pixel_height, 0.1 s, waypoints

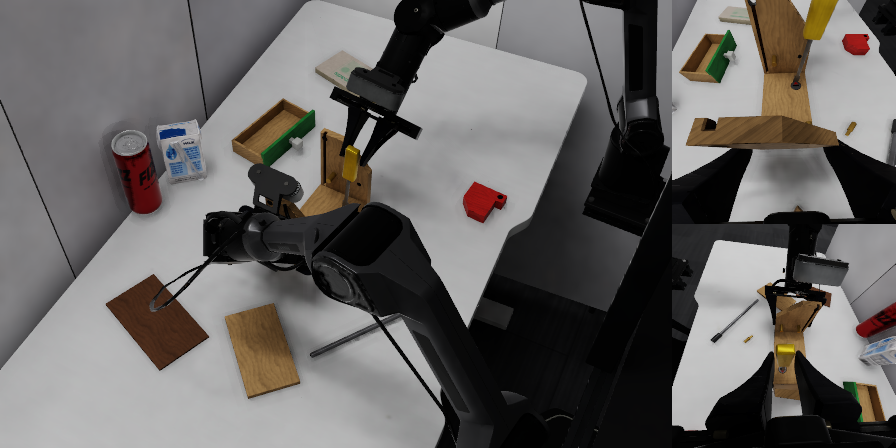R 24 862 854, -44 66 -61, -86 -12 49, 21. L -69 956 767, 34 74 58, 86 0 -50, 88. Camera 1023, 0 77 64, 100 0 0

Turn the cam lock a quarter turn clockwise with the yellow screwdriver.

R355159151501500498486 L293239067500500500493
